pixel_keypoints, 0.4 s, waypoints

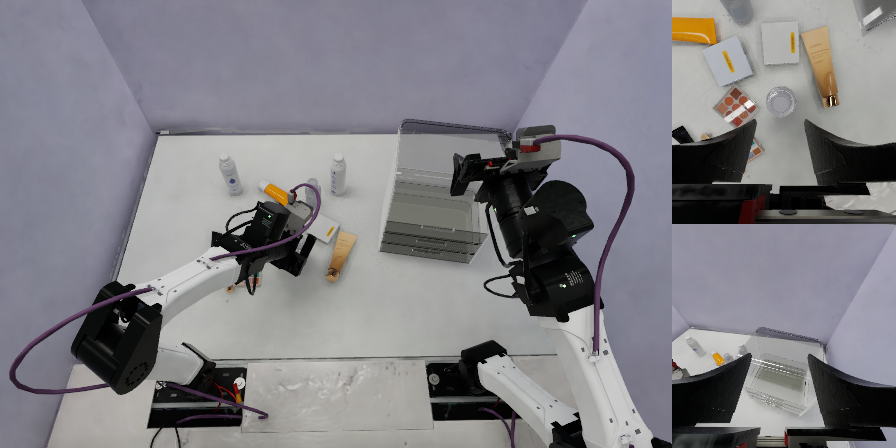R 250 -117 664, -11 -88 46, 99 -11 2, 86. L -109 71 961, 36 -8 93, 84 47 -28, 75. Camera 940, 1 -52 -85

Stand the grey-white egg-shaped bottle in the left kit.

R668489500616402500677392500 L442550558483551549451521550
